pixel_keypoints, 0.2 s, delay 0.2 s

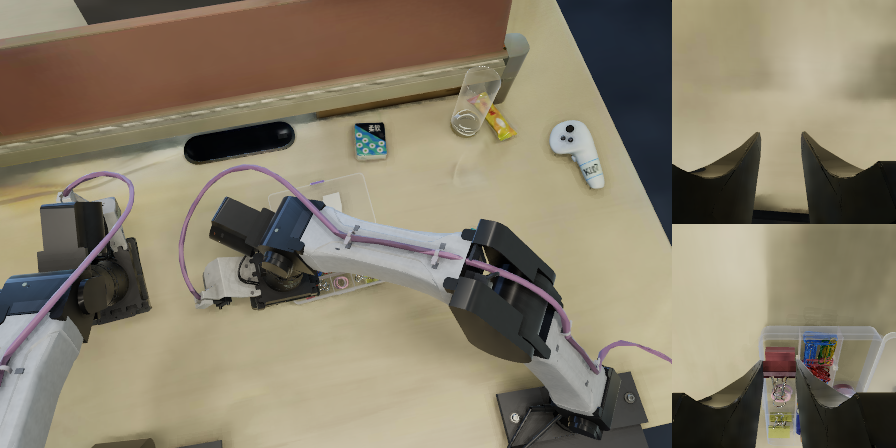R -59 102 851, -19 43 88, -27 -89 37, 24. L -294 110 775, -11 0 99, 97 -24 10, 30. Camera 868, 0 -38 -92

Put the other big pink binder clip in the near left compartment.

R475555501468622498460571505 L271634500315607500280620500
